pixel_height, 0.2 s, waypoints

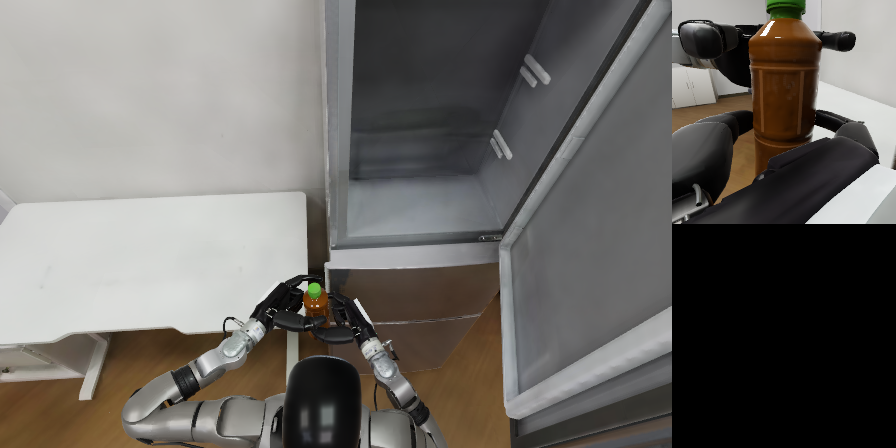R -39 843 380, -98 -6 20, 19 7 98, 58, tips -2 72 196, 1 151 198, -6 101 122, -28 105 122, -47 110 119. L -38 770 385, 99 -8 12, -12 1 99, 94, tips 19 53 197, 23 165 202, 23 99 124, 44 101 121, 65 103 122. Camera 1087, 1 78 62, 100 -1 0

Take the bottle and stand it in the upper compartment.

R321306277506498503461t500500500 L310300308500500502507t500500500i500500500
